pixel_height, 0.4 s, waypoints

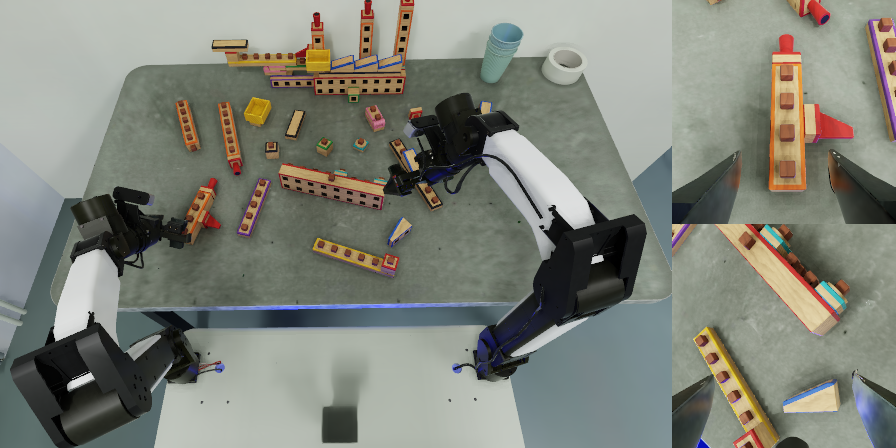R 126 668 452, -51 85 15, 77 37 52, 83. L -361 730 406, 16 72 67, 97 1 -24, 54. Camera 823, -1 88 48, 100 1 0

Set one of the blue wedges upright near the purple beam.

R407212109508486470501 L173221094500501499501
